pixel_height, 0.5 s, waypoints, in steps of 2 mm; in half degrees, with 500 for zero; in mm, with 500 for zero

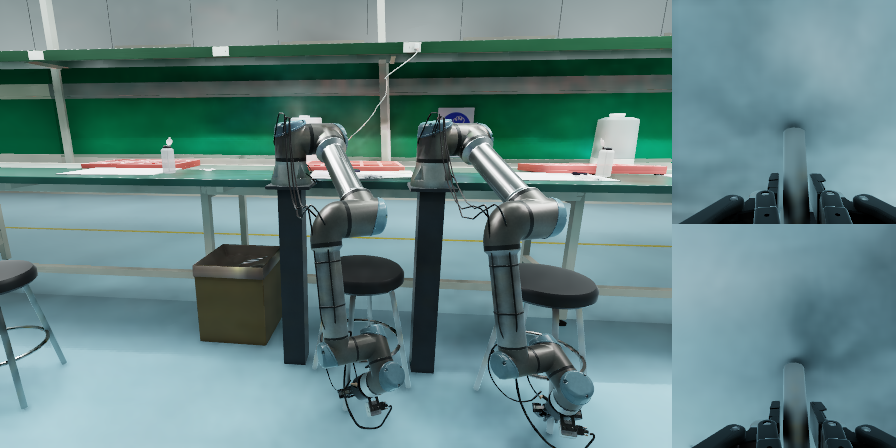R 687 897 1057, 18 80 57, -96 3 27, 28. L 32 897 1169, -43 67 61, -87 -14 -47, 29. Camera 949, 0 24 97, 100 0 0

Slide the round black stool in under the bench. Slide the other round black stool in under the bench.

R551417028500500500472 L346393028499500500472
